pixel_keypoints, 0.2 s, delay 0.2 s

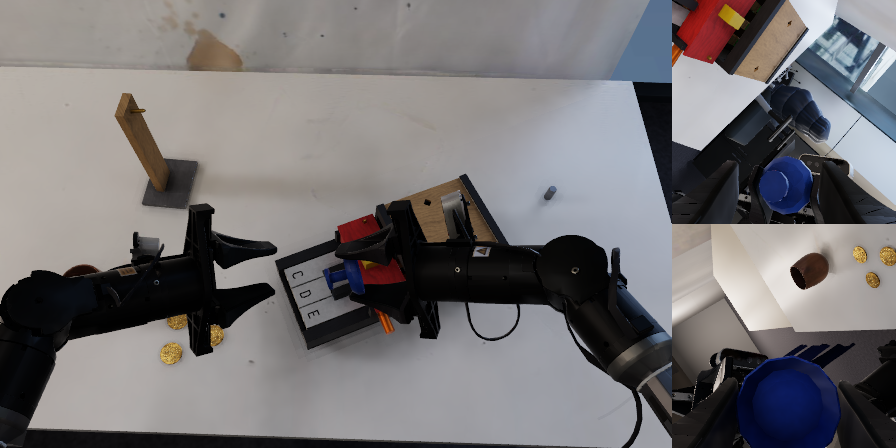R 23 53 613, -88 3 47, 27 85 45, 51. L -84 51 613, 82 -13 56, 8 -94 -34, 44. Camera 875, 0 -46 -89

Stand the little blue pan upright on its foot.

R613595514506569541532627538 L313595572411551603398623586
